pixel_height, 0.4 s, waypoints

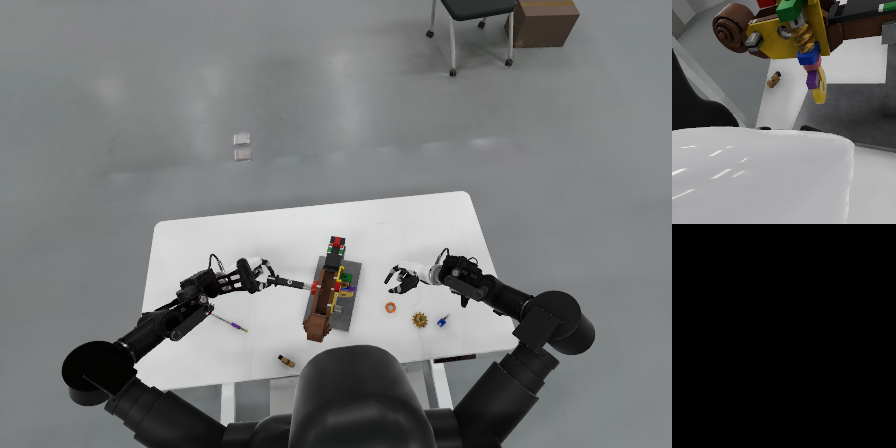R 127 1033 385, -82 45 -35, -18 37 91, 26, tips -57 133 184, -66 177 196, -55 135 143, -77 133 138, -98 136 136. L -204 1015 402, 63 76 -17, 21 5 98, 19, tips 24 136 190, 30 175 202, 30 137 150, 52 135 148, 72 138 148. Camera 1229, -2 87 50, 100 2 0

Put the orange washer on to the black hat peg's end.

R389287197500500500503t500500500i500500500 L290283215500500500481t500500500
